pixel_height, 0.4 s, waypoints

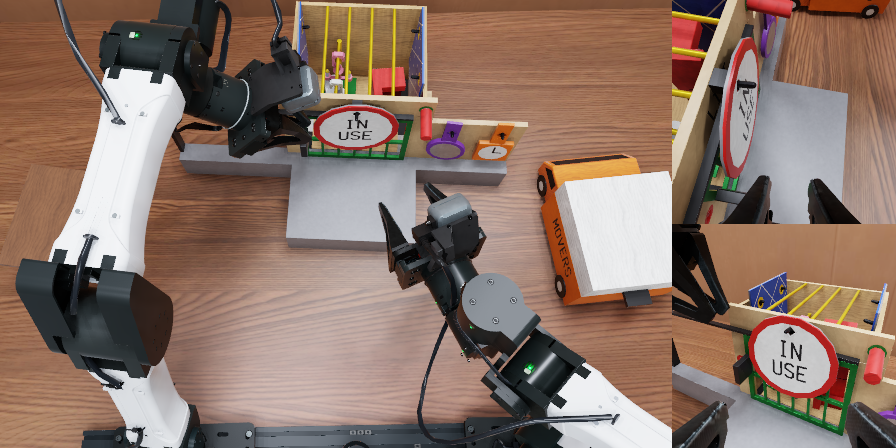R 85 643 252, -41 11 91, 91 0 41, 59. L -48 644 351, 72 69 5, 12 -5 -99, 16. Camera 893, 0 94 33, 100 0 0

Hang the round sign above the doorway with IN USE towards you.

R408202250500500500501 L298146250502502501501
